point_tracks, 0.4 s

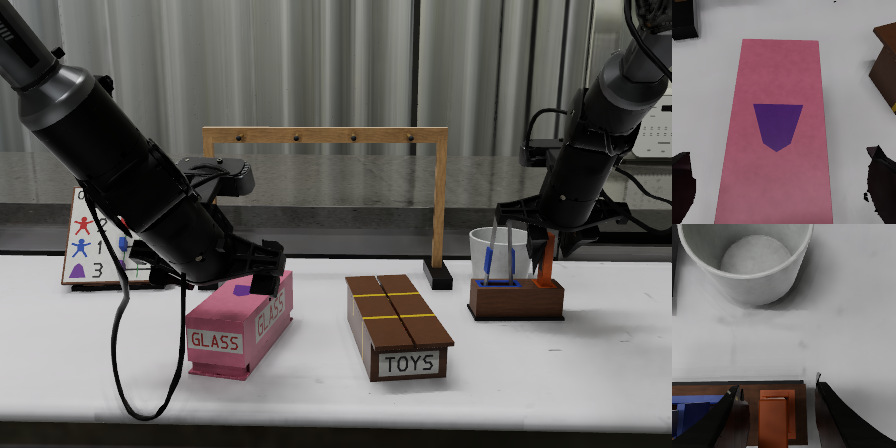R 273 31 805, 0 64 77, 100 0 1, 35. L -114 62 673, 18 43 88, 97 6 -23, 88. Camera 323, 0 -97 -25
0: (574.1, 184.8, 0.713)
1: (525.2, 248.3, 0.805)
2: (567.7, 248.2, 0.805)
10: (187.1, 235.6, 0.567)
11: (278.0, 285.7, 0.661)
12: (185.5, 277.6, 0.686)

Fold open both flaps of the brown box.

0: (585.0, 161.6, 0.662)
1: (537.2, 230.4, 0.756)
2: (568.5, 230.9, 0.756)
10: (187.1, 235.6, 0.567)
11: (278.2, 285.8, 0.661)
12: (185.4, 277.6, 0.686)
